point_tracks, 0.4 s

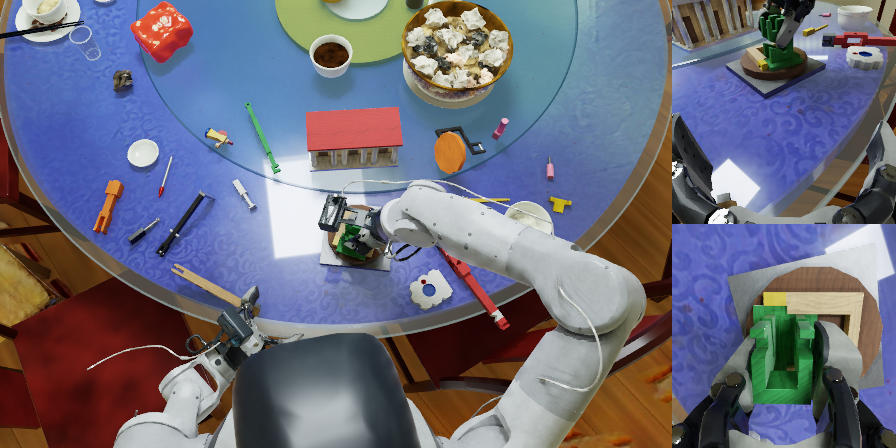R 35 27 1134, -47 18 86, 31 -89 35, 37. L -107 170 1073, 73 -65 21, 69 68 -26, 126. Camera 1139, -1 -36 -93
0: (383.4, 227.0, 1.030)
1: (348.4, 248.7, 1.124)
2: (356.3, 224.8, 1.143)
10: (237.6, 349.7, 1.048)
11: (307.4, 334.3, 1.054)
12: (259.5, 282.4, 1.092)

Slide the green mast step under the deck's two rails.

0: (385.1, 221.3, 1.034)
1: (352.8, 235.5, 1.134)
2: (355.6, 227.2, 1.141)
10: (237.6, 349.7, 1.048)
11: (307.4, 334.4, 1.054)
12: (259.6, 282.4, 1.092)
